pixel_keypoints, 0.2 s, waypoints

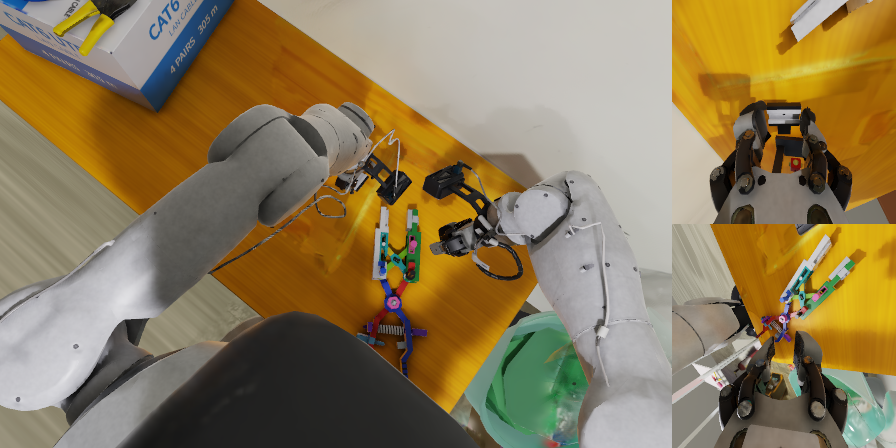R 190 40 840, -49 26 83, 75 -37 55, 26. L 49 -102 1047, 16 23 96, -63 77 -8, 43. Camera 1039, 0 -25 -97

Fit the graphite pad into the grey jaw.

R653508500596539502609526498 L518421482517453488533431483
